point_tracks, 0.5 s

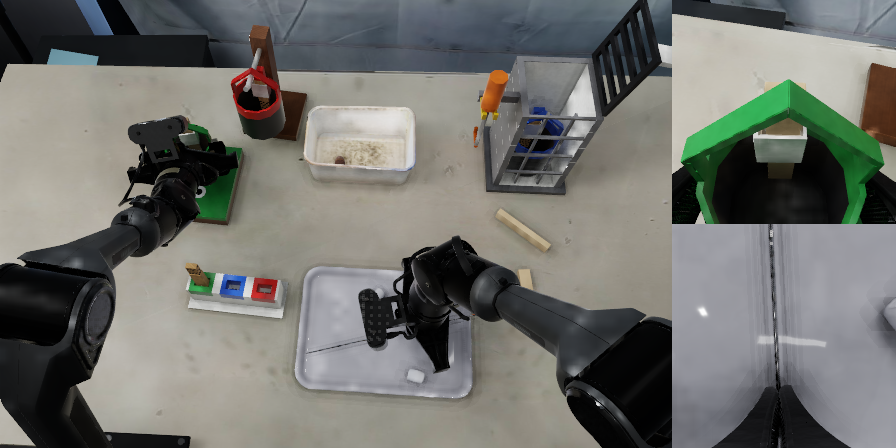R 119 155 847, -4 45 89, -21 -87 44, 1. L -239 -121 918, -10 -48 87, 99 -15 3, 79. Camera 850, -3 -44 -90
0: (430.3, 300.7, 0.740)
1: (417.0, 334.2, 0.842)
2: (413.2, 320.7, 0.852)
10: (179.0, 180.3, 0.814)
11: (219.8, 145.6, 0.920)
12: (158.9, 154.2, 0.917)

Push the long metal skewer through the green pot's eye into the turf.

0: (430.3, 300.6, 0.740)
1: (417.0, 333.7, 0.843)
2: (413.4, 321.0, 0.851)
10: (178.9, 180.6, 0.814)
11: (226.0, 145.5, 0.921)
12: (152.6, 155.9, 0.917)
